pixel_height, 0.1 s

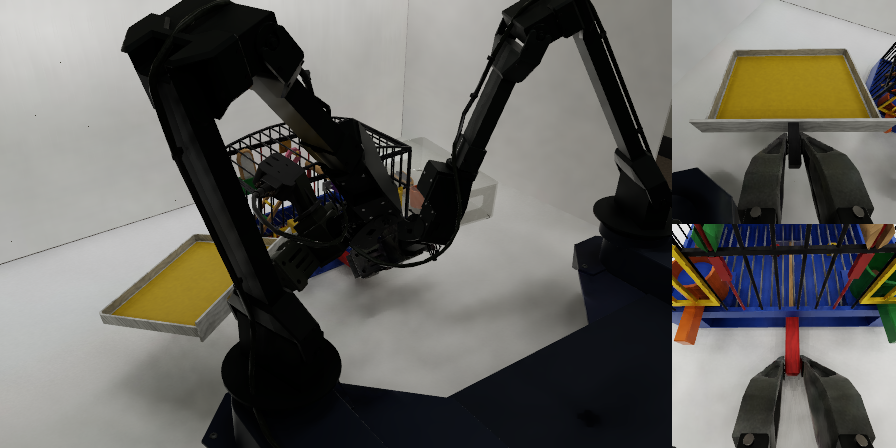R 46 640 969, -43 68 59, 81 1 59, 15. L -89 499 728, -67 68 30, 40 0 91, 12. Camera 668, 0 50 87, 100 0 0

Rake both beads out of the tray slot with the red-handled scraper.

R369274028500498500485 L265280169500500500488
